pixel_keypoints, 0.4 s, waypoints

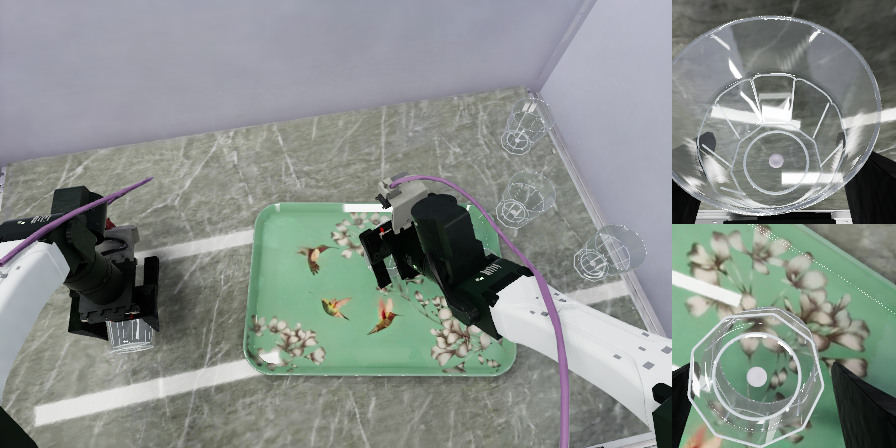R 96 36 731, -40 -31 86, 85 -48 23, 86. L -332 165 696, 0 47 88, 99 -15 8, 75. Camera 743, 1 -42 -91

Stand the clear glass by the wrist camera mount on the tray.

R614562417536544424593492429 L275605431338593453305600470
